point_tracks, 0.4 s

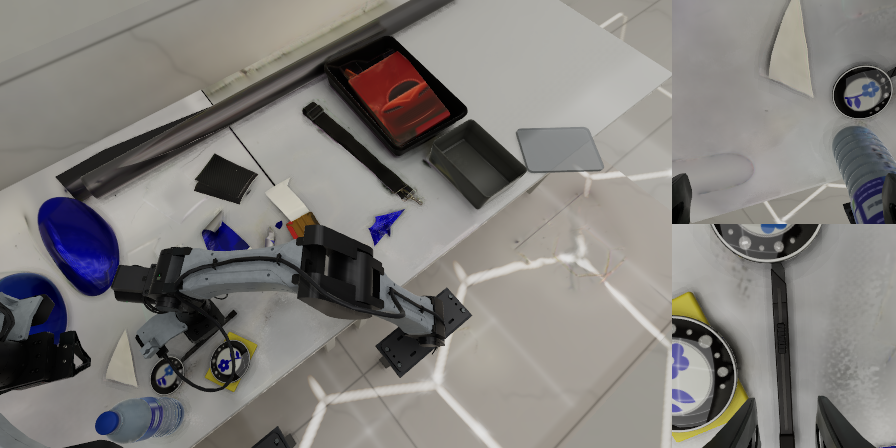R -270 206 725, -16 59 79, -70 -63 33, 30. L -447 229 574, 1 44 90, 97 -23 10, 91. Camera 810, 0 -43 -90
0: (191.2, 302.1, 0.630)
1: (207.8, 336.7, 0.717)
2: (193.2, 318.3, 0.733)
10: (-13.8, 361.6, 0.466)
11: (89.1, 359.9, 0.580)
12: (15.4, 379.0, 0.568)

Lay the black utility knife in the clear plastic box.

0: (195.8, 307.6, 0.653)
1: (210.9, 340.2, 0.740)
2: (197.0, 322.7, 0.756)
10: (-13.7, 361.6, 0.466)
11: (88.9, 360.0, 0.579)
12: (15.7, 379.0, 0.568)
